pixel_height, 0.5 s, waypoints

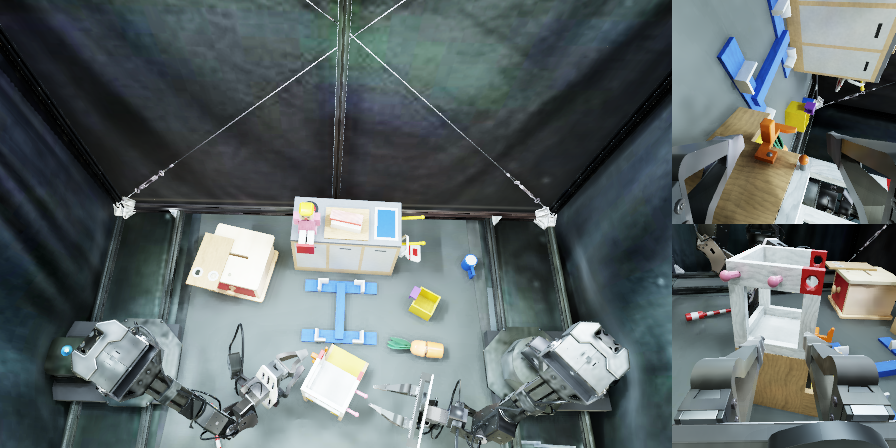R 110 1097 129, -95 15 29, 28 -5 96, 31. L -53 1151 212, 65 33 68, 17 -94 30, 64. Camera 1245, 2 90 44, 100 -2 0

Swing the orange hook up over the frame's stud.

R384415146539449469501 L303362091500500500501
